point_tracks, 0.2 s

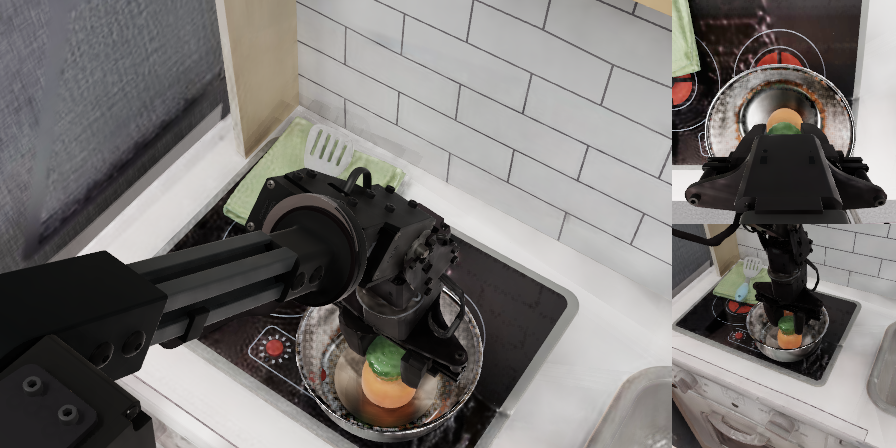R 35 81 603, 6 50 86, 81 48 -34, 28. Camera 582, 0 -59 -81
0: (388.5, 262.7, 0.500)
1: (360.6, 331.3, 0.611)
2: (423.2, 371.2, 0.595)

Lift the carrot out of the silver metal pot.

0: (388.5, 235.4, 0.483)
1: (377.6, 325.4, 0.589)
2: (404.3, 342.2, 0.582)
